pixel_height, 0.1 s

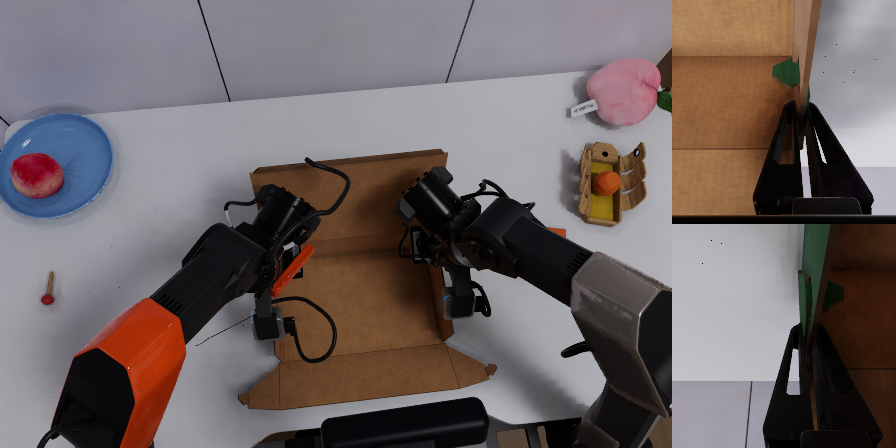R 152 794 261, -3 95 32, -100 0 -9, 5. L -102 794 230, -4 95 32, -99 0 -12, 5. Camera 870, 0 94 34, 100 0 0

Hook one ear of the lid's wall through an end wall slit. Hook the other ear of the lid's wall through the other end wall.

R435233081500500500495 L267252081500500500495
